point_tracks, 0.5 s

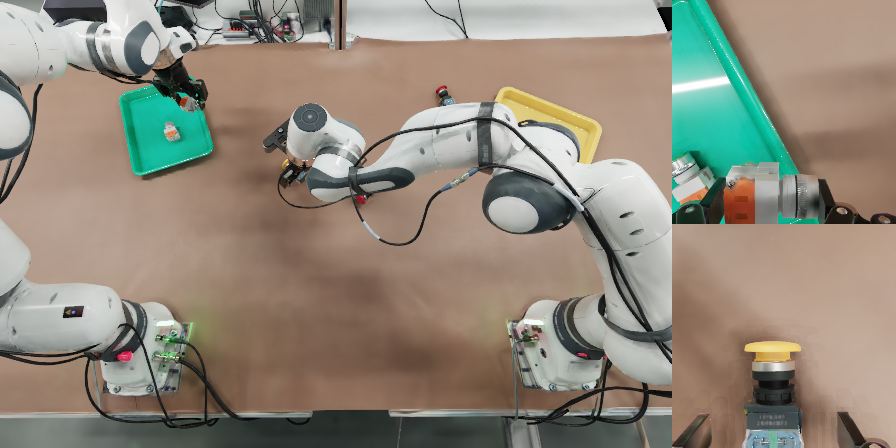R -113 -153 1035, -17 20 96, 67 -70 27, 84. L -431 -356 1007, 1 33 94, 99 12 -5, 61. Camera 934, -1 -34 -94
0: (302.1, 159.1, 0.920)
1: (287.2, 185.5, 1.021)
2: (310.8, 163.3, 1.049)
10: (173.3, 74.9, 0.893)
11: (205.1, 106.4, 1.005)
12: (178.8, 103.5, 1.009)

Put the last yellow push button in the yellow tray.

0: (301.7, 159.0, 0.919)
1: (293.0, 178.4, 1.029)
2: (303.9, 167.9, 1.041)
10: (147.1, 68.9, 0.919)
11: (174.5, 99.1, 1.031)
12: (161.4, 99.5, 1.031)
